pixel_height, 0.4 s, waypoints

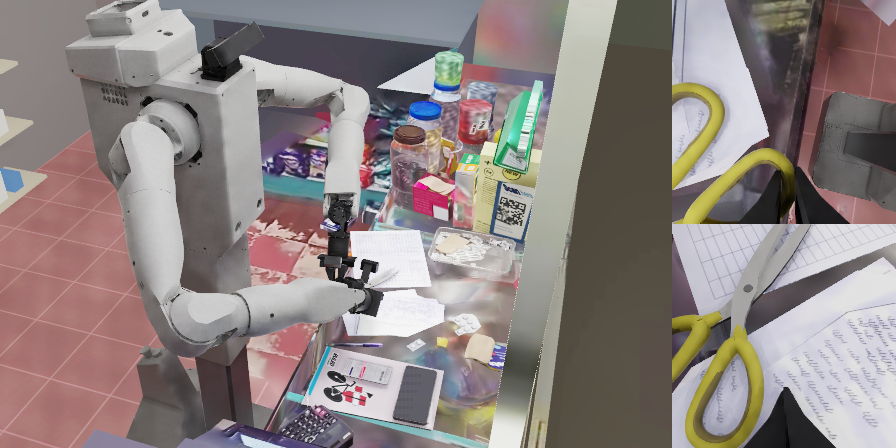R 86 1264 1474, 27 71 65, 92 0 -39, 0. L -2 1268 1537, -7 86 -50, -99 0 15, 8. Base. Head 0 59. Camera 1284, 0 56 83, 100 0 0

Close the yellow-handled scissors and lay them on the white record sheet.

R363301020501499500500 L335289016500500500492 B500500500
